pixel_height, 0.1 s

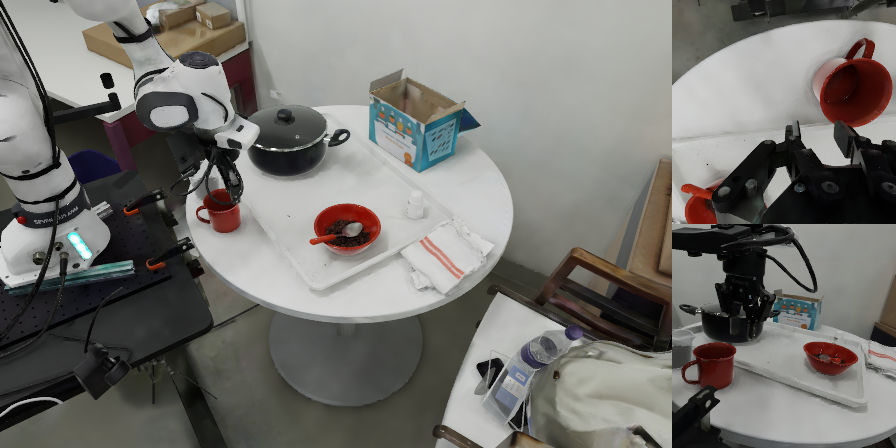R -243 722 871, 3 100 5, -44 -4 90, 37. Camera 855, 0 69 73, 100 0 0

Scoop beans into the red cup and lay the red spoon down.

R249201132499490500501
